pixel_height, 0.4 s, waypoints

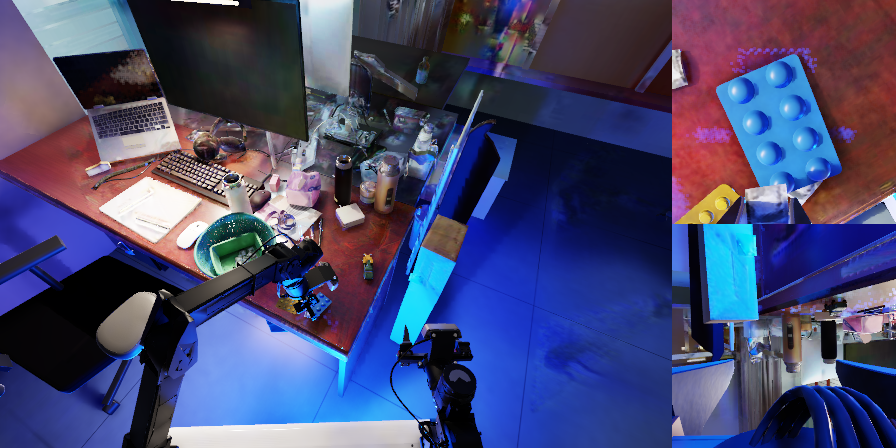R 223 751 303, -4 27 96, -100 -4 -3, 88. L -75 797 399, 17 98 8, 46 -1 -89, 19. Camera 839, 1 76 65, 100 -1 0

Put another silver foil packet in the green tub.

R425330088500500500501 L271254150509459493494
